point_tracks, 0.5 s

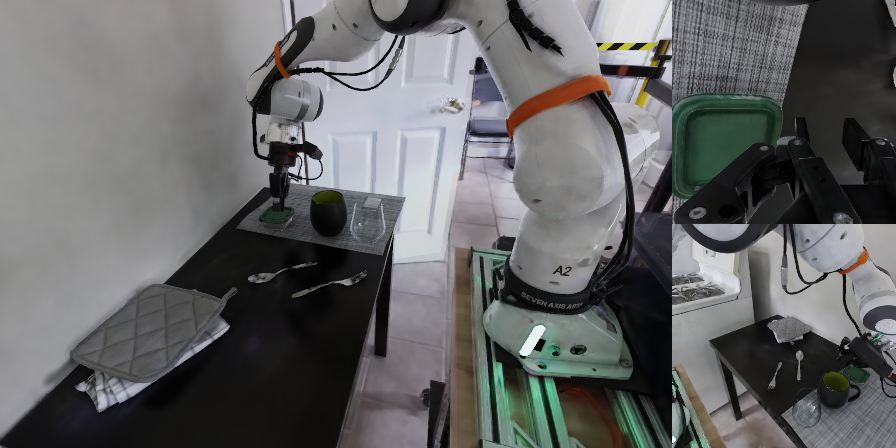R -158 -45 919, -9 99 7, -8 6 -99, 32. Camera 534, -4 -84 -53
0: (282.0, 163.4, 0.911)
1: (280.8, 207.4, 0.946)
2: (275.9, 207.6, 0.893)

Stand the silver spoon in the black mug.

0: (258.7, 173.7, 0.799)
1: (272.3, 217.1, 0.865)
2: (271.2, 223.7, 0.816)
